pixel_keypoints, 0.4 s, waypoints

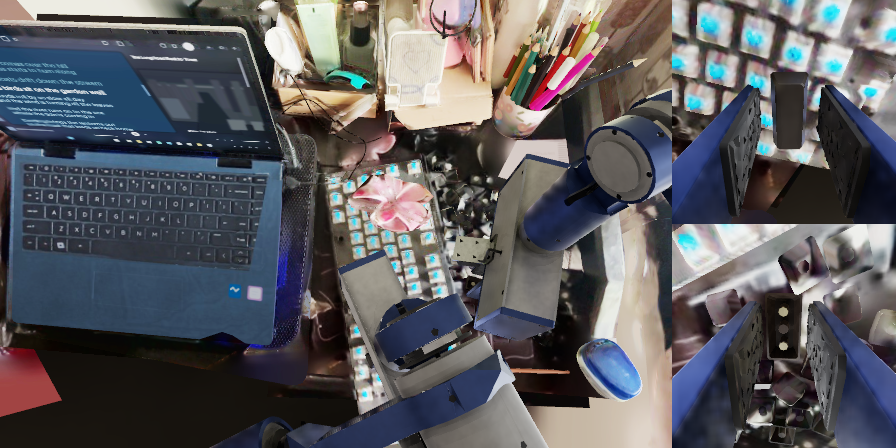R 175 70 572, 0 36 93, 28 -90 35, 22. L 57 148 549, 3 30 95, 39 87 -29, 29. Camera 592, -3 -30 -95

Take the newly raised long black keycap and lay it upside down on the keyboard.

R679546513642606515646577506 L558684500559727499539660501
